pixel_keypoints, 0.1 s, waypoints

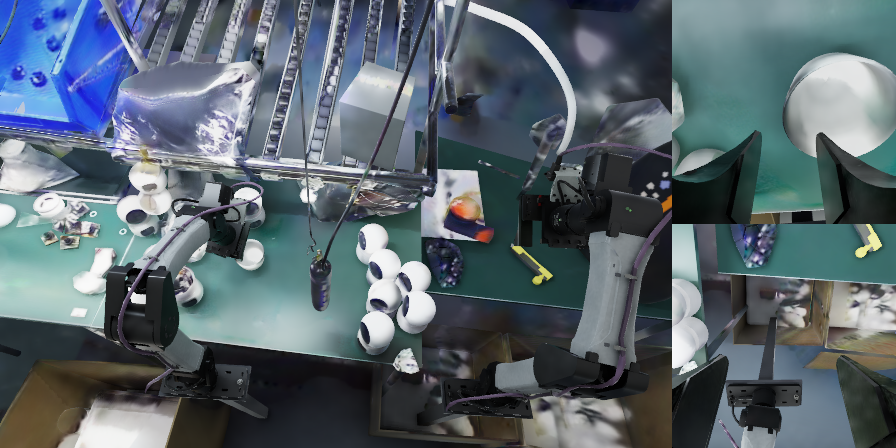R 428 35 778, 3 6 100, 100 4 -3, 87. L -282 83 1014, 7 25 97, 97 21 -12, 44. Camera 983, 1 -53 -85

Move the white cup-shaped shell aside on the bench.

L383531512409545512390539511
